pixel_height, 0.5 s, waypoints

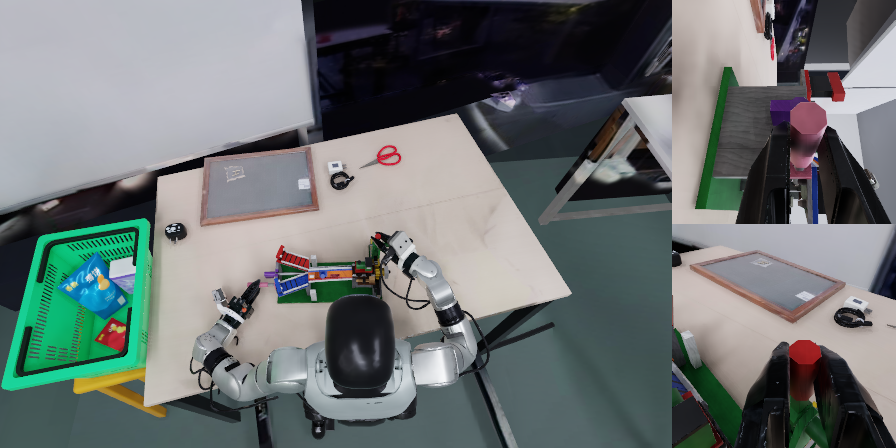R 87 931 509, -69 17 70, 70 -10 71, 15. L -243 1023 414, 50 -1 87, 0 -100 -1, 14. Camera 1095, -2 86 51, 100 2 0

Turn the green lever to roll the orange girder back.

R377234164478500500498 L258284072500500500486
